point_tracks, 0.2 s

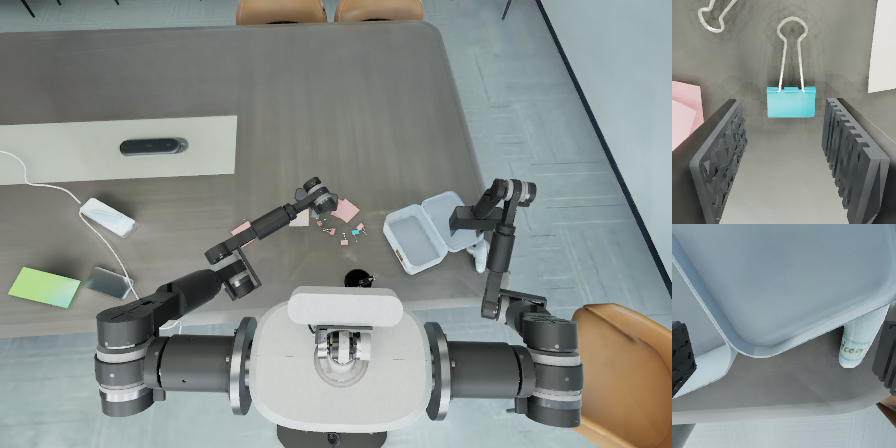R 432 28 1340, -2 44 90, 100 3 1, 80. L -62 -63 1508, 4 21 98, -98 -17 8, 36. Camera 1345, 2 -46 -89
0: (477.6, 216.1, 1.232)
1: (450.5, 232.0, 1.339)
2: (480.3, 232.8, 1.341)
10: (316.7, 198.7, 1.391)
11: (312.3, 206.0, 1.510)
12: (326.8, 208.5, 1.506)

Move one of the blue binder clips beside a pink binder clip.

0: (477.6, 216.1, 1.232)
1: (450.5, 232.0, 1.340)
2: (480.3, 232.8, 1.341)
10: (316.7, 199.2, 1.402)
11: (312.0, 206.2, 1.521)
12: (326.5, 208.7, 1.518)
